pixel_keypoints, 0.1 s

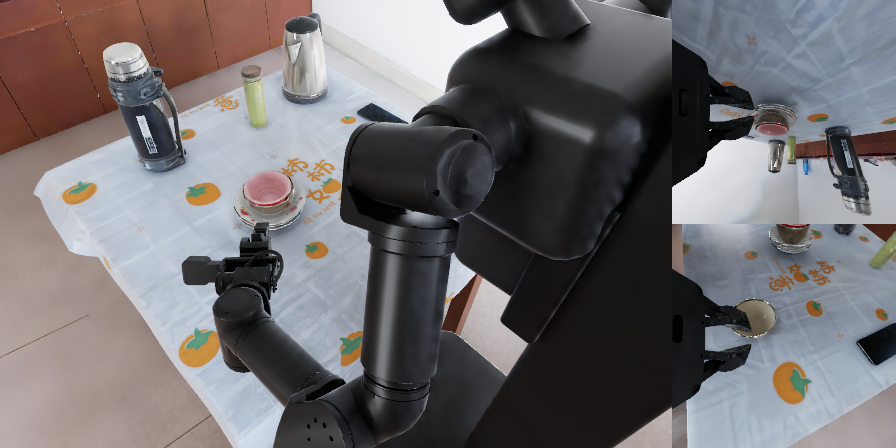R 303 -119 1241, -39 59 70, 87 -2 50, 27. L -157 24 1040, -3 -31 95, -2 -95 -31, 13. Camera 909, 0 -67 -75

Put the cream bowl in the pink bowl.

R637389505603435504618436507 L423546500429507501430524499
